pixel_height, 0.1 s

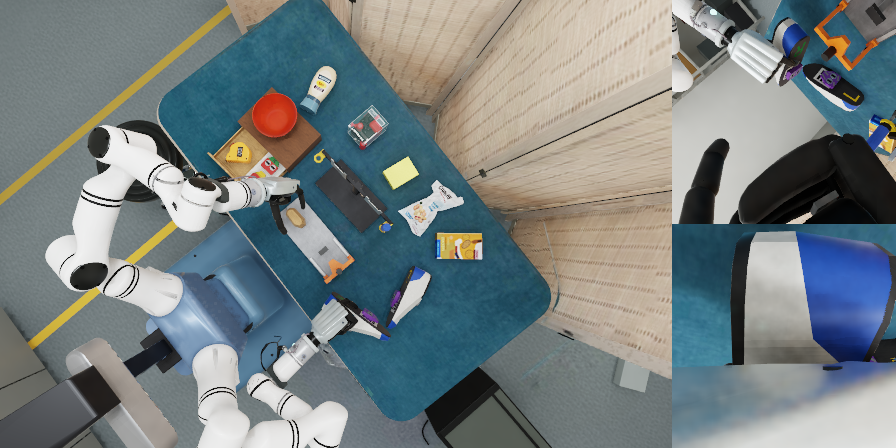R 33 1114 -243, 43 89 -12, 45 -10 89, 69, tips -32 60 139, -36 142 137, -30 80 72, -46 83 66, -64 89 60. L -113 913 52, 54 41 -74, 35 69 64, 89, tips 36 50 139, 37 154 135, 32 81 71, 49 85 65, 65 90 57. Camera 1235, -1 100 4, 100 1 0

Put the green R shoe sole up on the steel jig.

R347316145504490494455t500500500 L293218321500500500507t500501500i500499500
